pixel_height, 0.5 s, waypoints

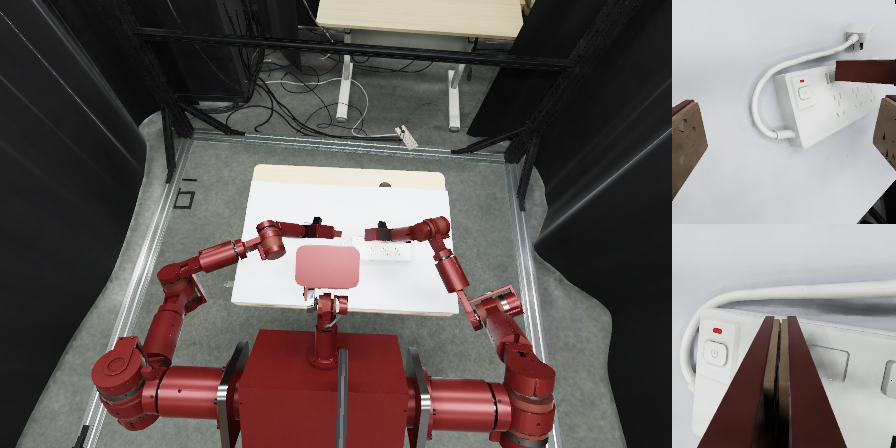R 130 1247 526, -43 85 30, 90 42 11, 0. L -23 1175 510, 63 73 25, 77 -59 -24, 73. Camera 1296, 0 91 42, 100 0 0

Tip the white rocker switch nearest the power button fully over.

R371238045501500501500 L329234121500500500501
